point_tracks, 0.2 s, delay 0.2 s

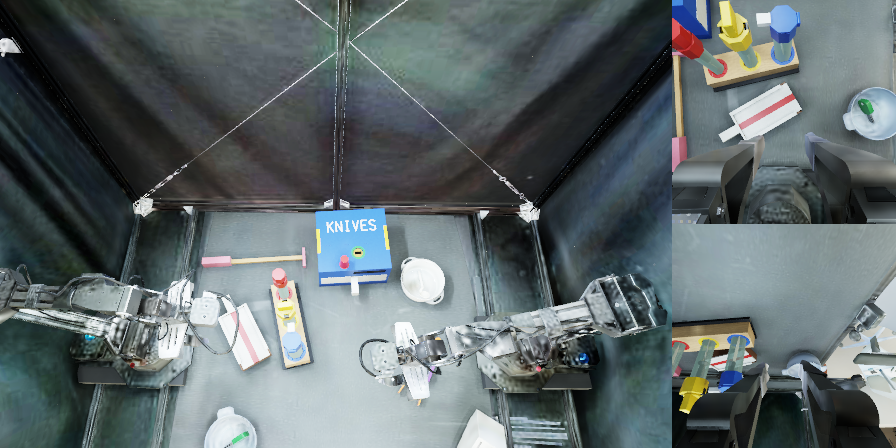R 98 321 969, -57 47 67, 17 87 -47, 26. L -281 226 954, 39 42 82, -1 89 -45, 35. Camera 1228, 2 -44 -90
0: (419.7, 357.0, 0.888)
1: (379.1, 361.3, 0.980)
2: (383.7, 383.1, 0.958)
10: (164.8, 315.9, 0.856)
11: (202.7, 343.0, 0.942)
12: (206.3, 317.3, 0.966)

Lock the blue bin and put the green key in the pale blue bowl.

0: (474.4, 332.9, 0.873)
1: (433.0, 335.4, 0.976)
2: (436.2, 356.9, 0.955)
10: (164.8, 316.0, 0.856)
11: (202.8, 343.3, 0.941)
12: (206.4, 317.0, 0.967)
